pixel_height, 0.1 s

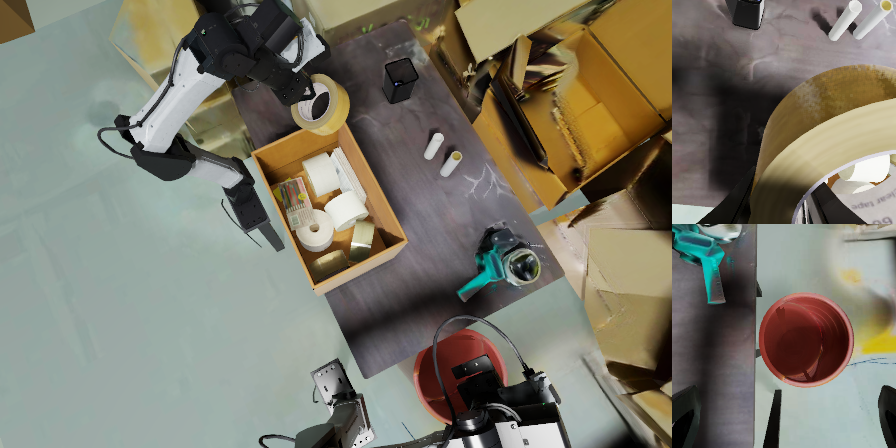R 283 745 -118, 42 88 20, 45 -1 -89, 98. L -59 711 465, 49 85 21, 55 -12 -82, 25. Camera 1047, 0 97 24, 100 0 0

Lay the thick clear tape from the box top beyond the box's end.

R493390301 L291067336503469500475
